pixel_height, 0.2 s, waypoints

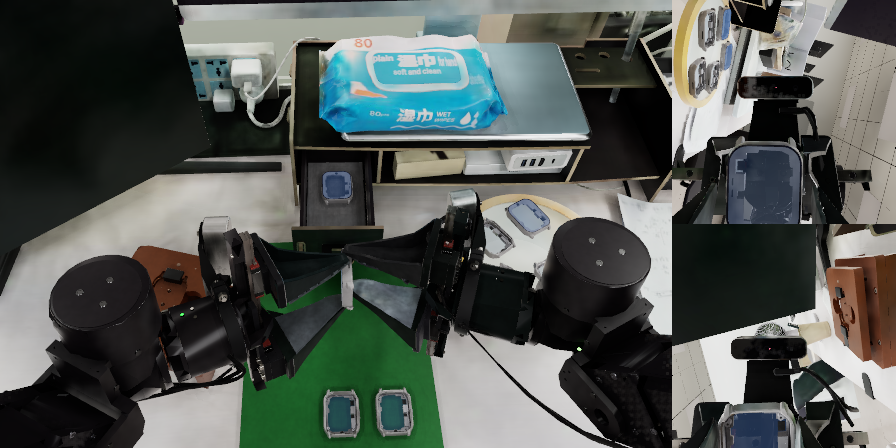R 17 424 263, -94 9 31, 2 97 -23, 37. L 0 422 247, 89 10 44, 0 -98 22, 48. Camera 604, 0 80 60, 100 0 0

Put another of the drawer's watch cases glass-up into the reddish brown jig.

R356272180500500500489 L336286183500500500480
